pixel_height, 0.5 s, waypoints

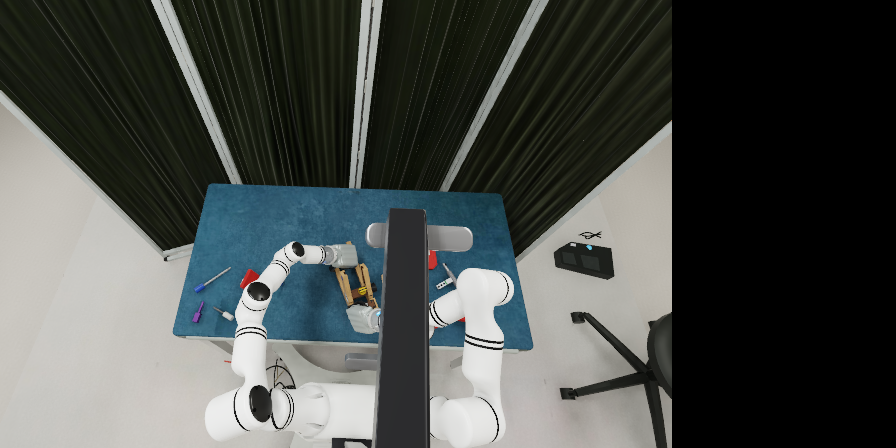R 135 1150 296, 59 70 39, -75 66 -4, 64, tips -9 61 134, -8 143 141, -15 90 84, -33 89 79, -52 94 76. L 20 1242 485, -26 97 -4, 92 26 29, 36, tips -7 64 136, -5 122 143, 5 84 86, 23 85 82, 42 91 79. Camera 1268, 1 88 48, 100 -1 0

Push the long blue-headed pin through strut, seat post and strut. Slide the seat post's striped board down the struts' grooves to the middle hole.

R384304140507537519507t500501500i500499500r500500500 L331262087502497500512t500499500i500501500m500500500r500500500
